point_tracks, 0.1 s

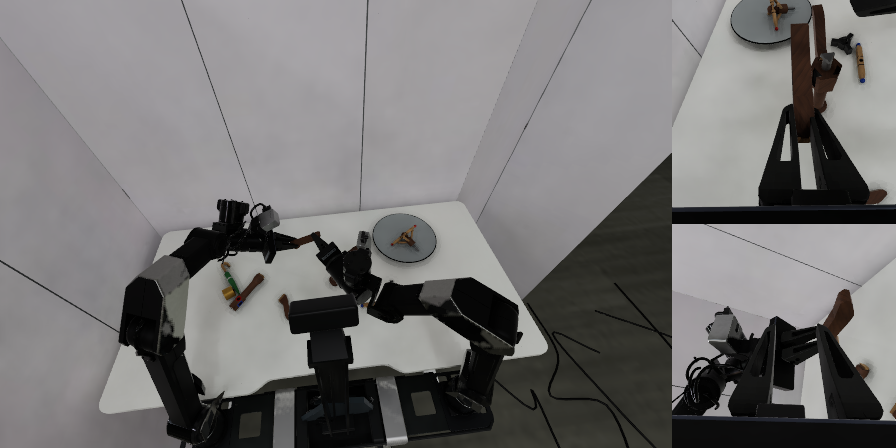R -47 41 708, -56 -60 57, 31 48 82, 35. L -116 53 770, 87 9 49, 26 76 -60, 13. Camera 809, -3 -66 -75
0: (344.9, 273.3, 0.640)
1: (313.5, 235.1, 0.686)
2: (321.4, 244.6, 0.731)
10: (249.7, 240.6, 0.712)
11: (295.2, 248.0, 0.760)
12: (293.1, 238.4, 0.780)

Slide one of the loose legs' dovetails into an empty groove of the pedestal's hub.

0: (345.0, 273.4, 0.640)
1: (313.6, 235.2, 0.686)
2: (321.4, 244.6, 0.731)
10: (251.2, 238.9, 0.683)
11: (299.4, 239.7, 0.727)
12: (297.9, 233.6, 0.738)
